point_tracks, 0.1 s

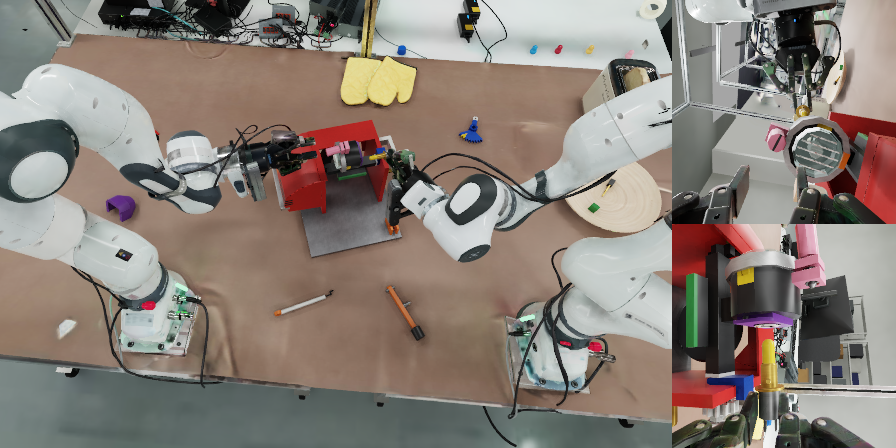R 145 -175 1050, -40 -68 62, -6 -66 -75, 18. L -62 -191 1024, 97 -21 10, 4 59 81, 40. Camera 1110, 1 -44 -90
0: (416.2, 185.0, 0.975)
1: (391.8, 161.9, 1.064)
2: (392.4, 150.4, 1.035)
10: (264.2, 157.4, 1.011)
11: (312.5, 156.8, 1.048)
12: (310.4, 139.1, 1.000)

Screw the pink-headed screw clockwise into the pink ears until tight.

0: (416.1, 185.1, 0.975)
1: (391.9, 159.3, 1.057)
2: (392.2, 153.3, 1.042)
10: (263.3, 156.5, 1.004)
11: (311.9, 155.9, 1.041)
12: (309.8, 138.1, 0.993)
